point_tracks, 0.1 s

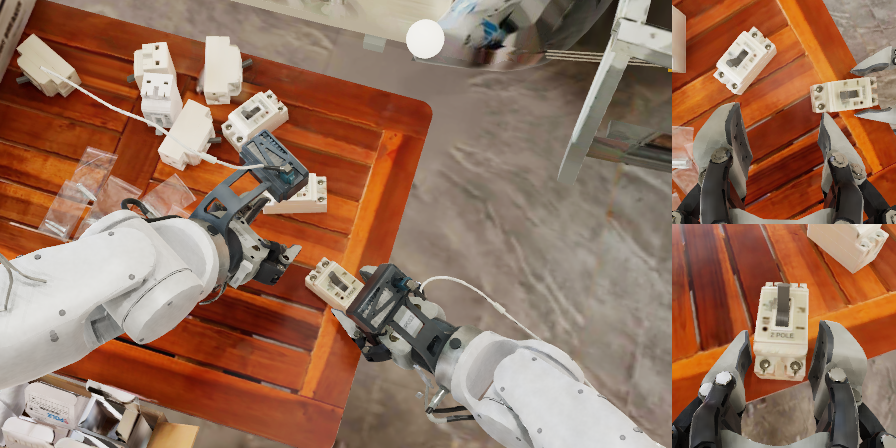R 18 85 1114, -73 -37 57, 60 -75 27, 47. L -66 10 1053, 45 -15 88, 70 67 -25, 56. Camera 1104, 0 -34 -94
0: (433.5, 344.1, 1.046)
1: (334.2, 320.4, 1.105)
2: (368.5, 275.7, 1.123)
10: (214.1, 252.2, 0.948)
11: (299.8, 257.0, 1.044)
12: (252.4, 210.3, 1.063)

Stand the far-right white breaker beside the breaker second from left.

0: (433.5, 344.0, 1.046)
1: (333.6, 321.1, 1.105)
2: (369.3, 274.5, 1.124)
10: (228.2, 243.7, 0.953)
11: (306.3, 240.7, 1.055)
12: (251.3, 202.3, 1.070)
